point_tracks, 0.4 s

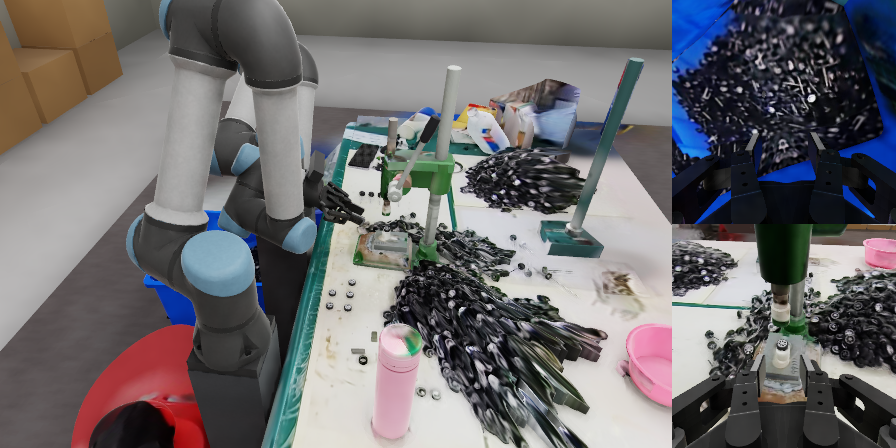R 49 -23 1097, 86 41 30, 0 59 -80, 32. L -240 11 1701, 0 80 60, 90 27 -35, 43. Camera 751, 0 -81 -59
0: (311.9, 192.3, 1.061)
1: (356.2, 207.8, 1.118)
2: (357.0, 220.6, 1.076)
10: (267.4, 199.7, 1.629)
11: (277.5, 229.4, 1.690)
12: (263.0, 224.8, 1.712)

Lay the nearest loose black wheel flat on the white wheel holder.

done
